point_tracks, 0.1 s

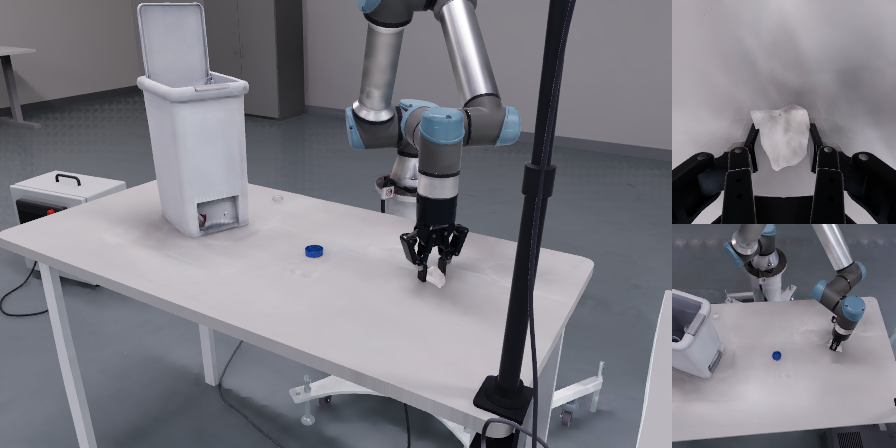R 188 96 1148, 0 92 38, 92 -15 37, 40. Camera 536, 0 -93 -38
0: (436.0, 216.0, 1.102)
1: (418.8, 276.0, 1.137)
2: (445.0, 270.3, 1.159)

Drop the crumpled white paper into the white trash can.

0: (436.3, 211.7, 1.099)
1: (427.8, 270.0, 1.141)
2: (436.7, 268.1, 1.148)
